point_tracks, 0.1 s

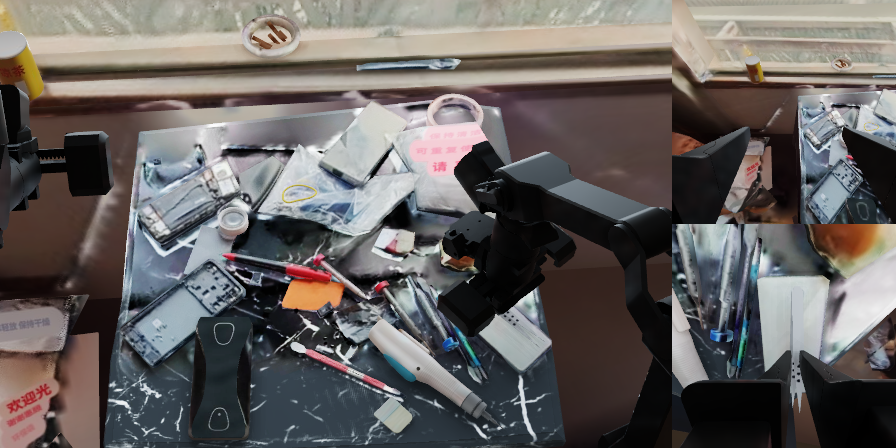R 211 105 1099, 2 60 80, 77 -52 37, 5. L -325 -75 923, -7 -28 96, 100 -6 6, 86. Camera 1000, 0 -58 -82
0: (514.0, 252.3, 1.004)
1: (493.9, 311.9, 1.095)
2: (507.7, 300.8, 1.104)
10: (0.3, 179.8, 0.808)
11: (83.7, 152.0, 0.926)
12: (-16.4, 157.1, 0.920)

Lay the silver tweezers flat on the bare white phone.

0: (513.8, 253.4, 1.008)
1: (494.7, 311.7, 1.100)
2: (505.6, 303.0, 1.107)
10: (0.2, 179.8, 0.808)
11: (83.9, 151.9, 0.926)
12: (-16.6, 157.1, 0.920)
